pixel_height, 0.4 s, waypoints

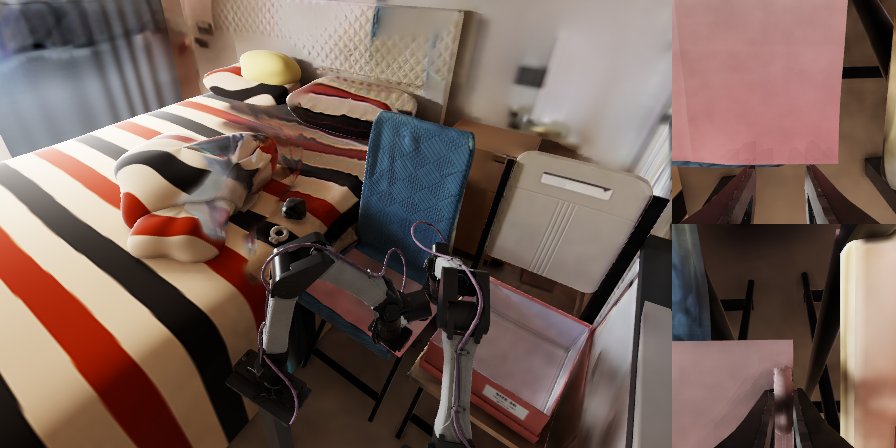R 337 890 753, 24 94 25, 76 -2 -65, 8. L 153 865 589, 14 97 21, 77 3 -64, 25. Camera 911, 0 60 80, 100 0 0

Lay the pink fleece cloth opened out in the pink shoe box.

R440303021501499501492 L403343054502500487501
